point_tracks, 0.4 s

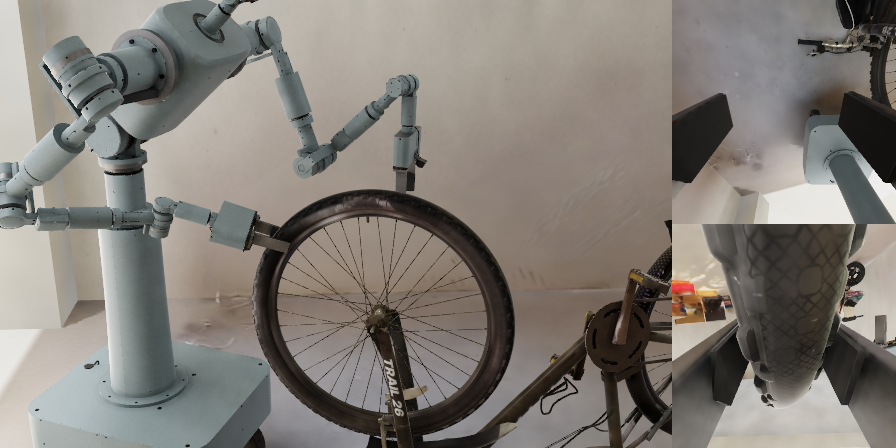R -126 41 1941, 95 28 8, 6 -47 88, 48. L 197 -94 2248, -1 94 34, -34 32 -89, 88. Camera 1570, 0 -94 -34
0: (237.9, 226.7, 1.931)
1: (283.3, 247.4, 1.911)
2: (286.6, 233.9, 1.971)
10: (406.9, 150.0, 2.206)
11: (400.1, 196.4, 2.200)
12: (409.9, 185.6, 2.296)

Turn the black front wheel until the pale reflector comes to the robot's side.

0: (256.9, 207.2, 1.903)
1: (301.9, 230.5, 1.883)
2: (305.8, 216.7, 1.940)
10: (406.9, 150.1, 2.207)
11: (400.1, 196.4, 2.201)
12: (409.8, 185.8, 2.295)
